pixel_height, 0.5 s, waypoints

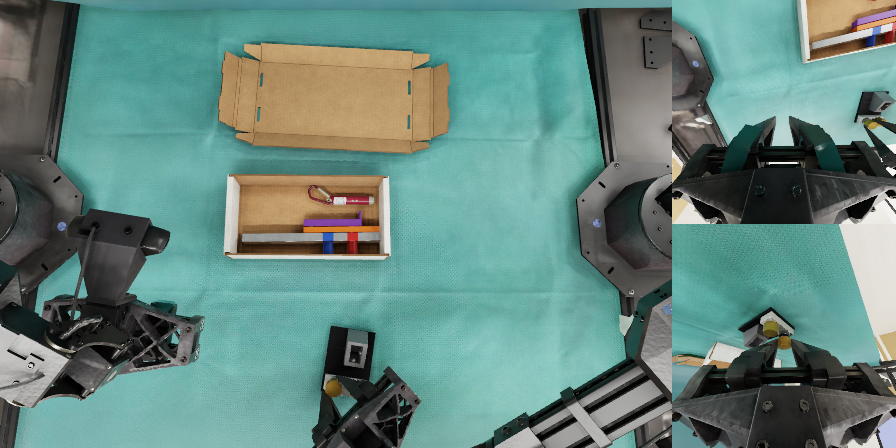R 15 644 -99, -32 87 38, -72 4 -69, 22. L -206 560 -2, 2 99 17, 99 0 -15, 21. Camera 684, 2 98 20, 100 -2 0

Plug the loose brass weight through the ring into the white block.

R336390035500500500478 L153317124500500500499
